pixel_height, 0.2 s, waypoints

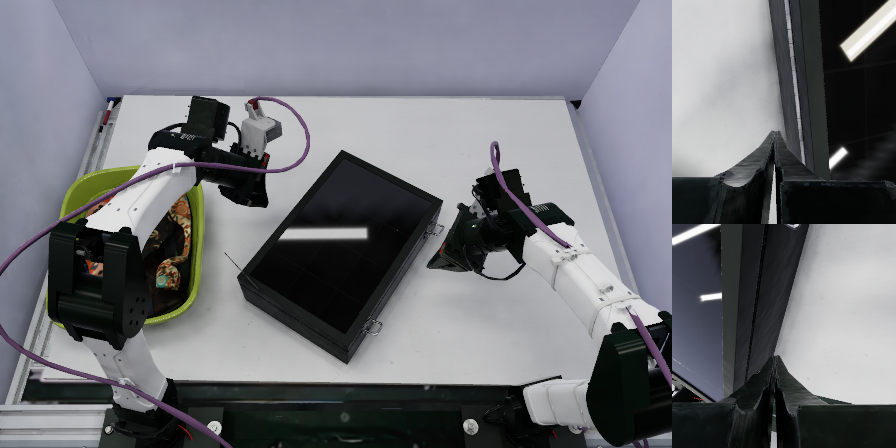R 175 823 426, -40 85 35, 80 51 -31, 0. L -135 809 547, 55 77 32, 73 -26 -63, 0. Camera 949, 0 85 52, 100 0 0

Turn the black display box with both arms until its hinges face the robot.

R428263095518515498501 L273199107481488475500
